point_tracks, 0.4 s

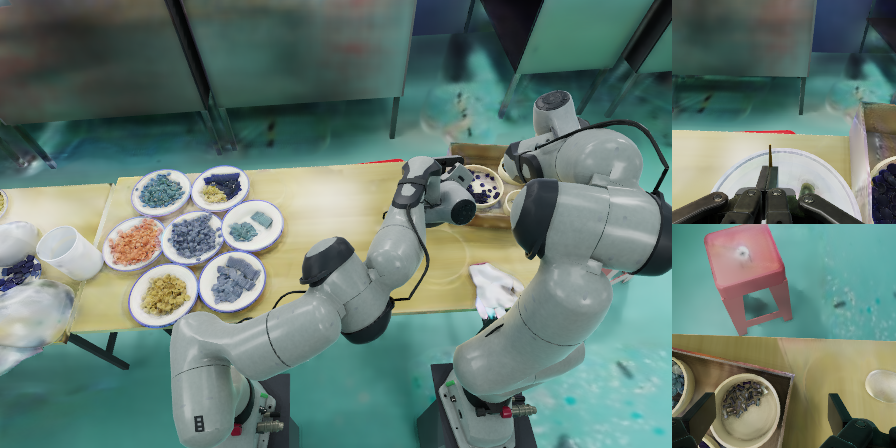R 647 -121 1167, 48 45 75, 9 83 -55, 88. L 295 -169 1328, -5 -40 91, 100 -9 2, 2. Camera 1171, -3 -55 -84
0: (557.8, 158.1, 1.077)
1: (553.2, 168.0, 1.197)
2: (568.0, 196.9, 1.137)
10: (436.1, 183.9, 1.218)
11: (429.4, 172.2, 1.328)
12: (422.6, 172.8, 1.328)

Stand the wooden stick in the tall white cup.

0: (557.8, 158.1, 1.077)
1: (553.3, 168.0, 1.197)
2: (568.0, 196.8, 1.137)
10: (434.3, 182.6, 1.217)
11: (427.0, 170.4, 1.326)
12: (420.9, 170.9, 1.326)
